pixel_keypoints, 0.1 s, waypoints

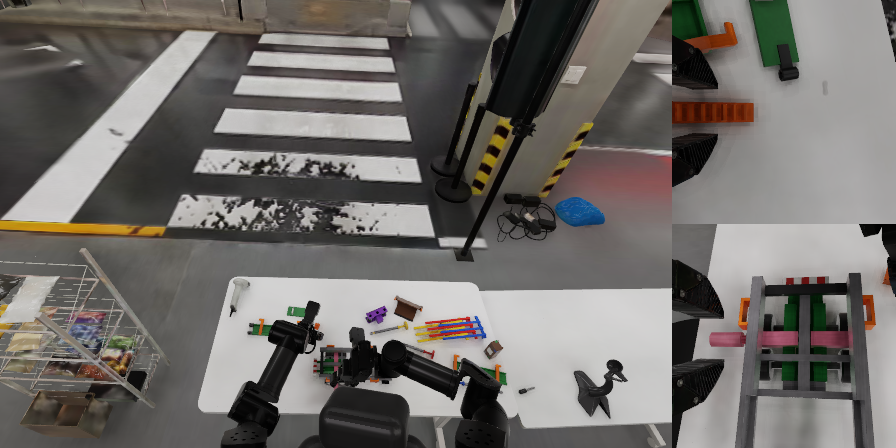R 17 578 1241, -31 66 69, 95 22 22, 38. L -97 464 1458, 13 26 96, 94 26 -20, 42. Camera 1398, 3 -69 -72

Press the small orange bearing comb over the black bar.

R516720499496736499514739501 L472664500480664503476661497
